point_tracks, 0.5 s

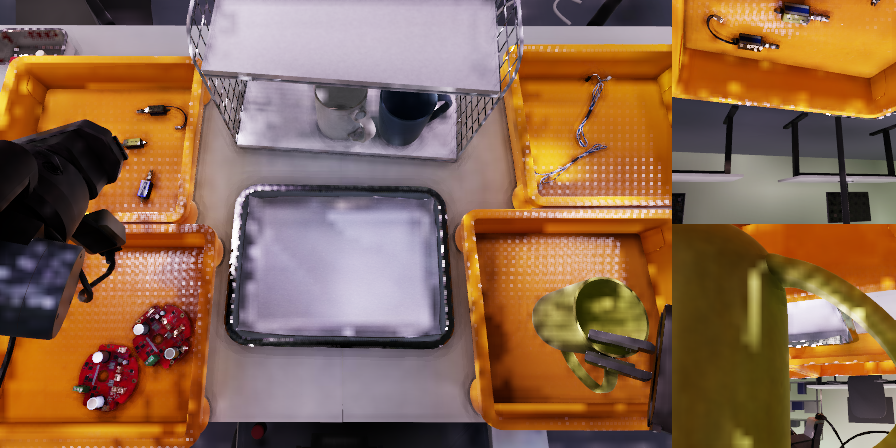R 286 137 410, -78 -12 62, -36 89 -27, 10. L -304 -94 430, -27 -51 82, -94 33 -11, 36. Camera 602, 0 -28 -96
0: (751.8, 390.9, 0.335)
1: (595.1, 334.1, 0.414)
2: (590.5, 360.9, 0.406)
10: (34.9, 187.7, 0.332)
11: (51.6, 151.1, 0.427)
12: (100.1, 136.5, 0.433)

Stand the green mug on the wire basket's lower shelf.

0: (758.4, 404.2, 0.322)
1: (598.5, 336.4, 0.402)
2: (593.0, 353.5, 0.397)
10: (35.0, 187.5, 0.332)
11: (51.3, 151.1, 0.427)
12: (100.6, 136.3, 0.433)
